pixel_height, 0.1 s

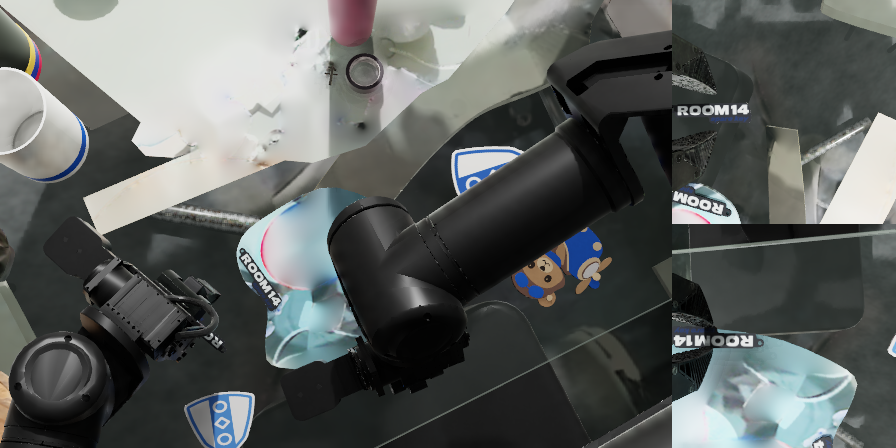R 69 944 -3, 0 100 -1, -38 1 92, 20. L -179 949 32, -1 100 0, 64 0 77, 35. Camera 981, 0 99 16, 100 0 0

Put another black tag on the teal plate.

R387347037501498500493 L190320032500500500501
